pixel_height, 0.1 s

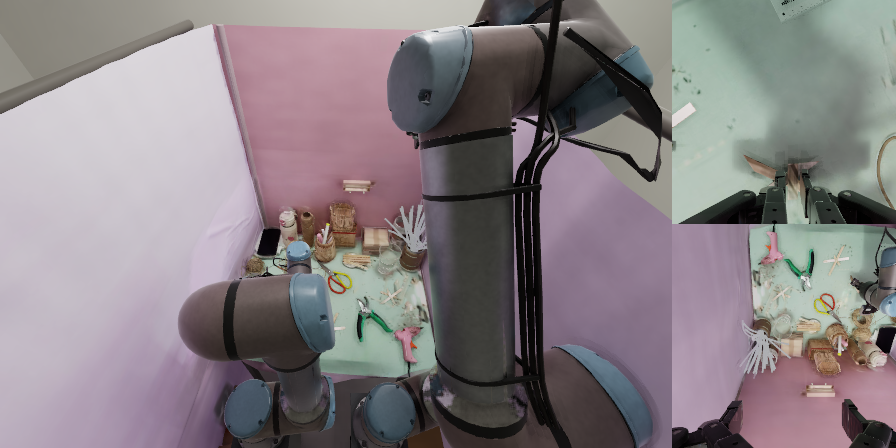R 213 267 493, 3 89 46, -100 1 5, 88. L -110 962 524, 0 100 0, -85 0 53, 16. Camera 987, 1 71 70, 100 -1 0

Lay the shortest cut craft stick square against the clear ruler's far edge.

L305300020500500500501
